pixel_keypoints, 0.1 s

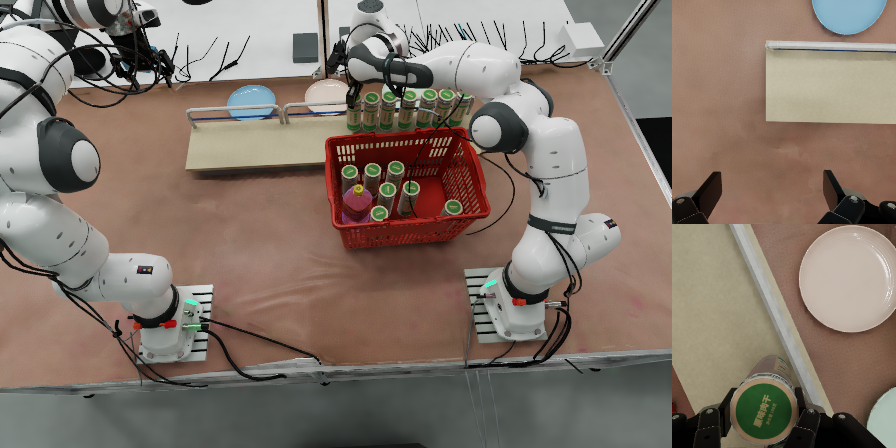R 63 -429 1281, -8 40 91, 37 -84 40, 54. L -518 -390 1055, 3 52 85, 100 -8 2, 89. Camera 1165, -2 -44 -90

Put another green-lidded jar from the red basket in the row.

R522278501515323506519312494 L300239500340295500300299500
